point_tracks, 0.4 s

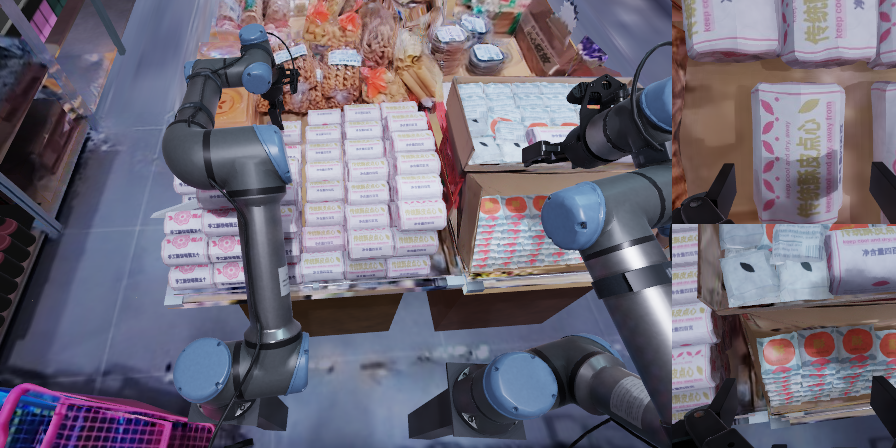R 420 -120 755, 2 7 100, 100 3 -2, 87. L -182 -349 1288, 14 52 84, 3 85 -53, 87. Camera 1004, 0 -53 -85
0: (587.6, 146.4, 0.635)
1: (521.4, 162.3, 0.756)
2: (576.3, 164.0, 0.754)
10: (271.8, 91.3, 1.187)
11: (281.2, 131.7, 1.259)
12: (282.5, 109.2, 1.316)

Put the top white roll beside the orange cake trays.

10: (268.8, 74.3, 1.135)
11: (278.8, 117.5, 1.208)
12: (280.3, 94.6, 1.264)
